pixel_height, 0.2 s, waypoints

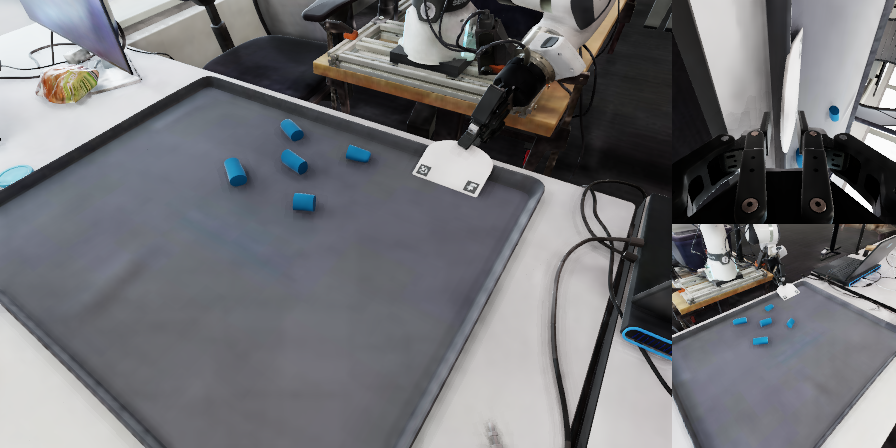R 202 438 605, -67 53 -51, -32 -83 -45, 26. Camera 474, -5 72 70, 100 6 0

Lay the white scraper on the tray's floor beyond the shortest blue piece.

R467148032501501499474
